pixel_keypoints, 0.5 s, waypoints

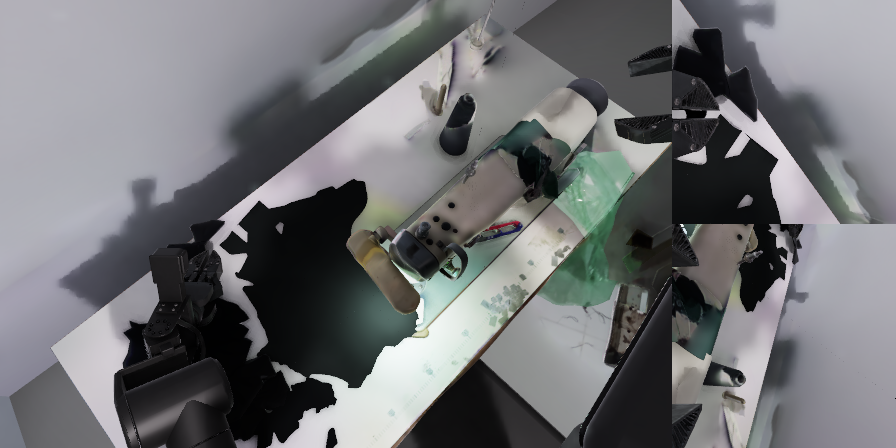R 386 -181 635, -73 -5 68, 41 -83 39, 108. L -236 65 839, 1 -48 88, 100 1 -1, 9. Camera 848, 0 -40 -91

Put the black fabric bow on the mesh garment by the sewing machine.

L336594409365532421353532421
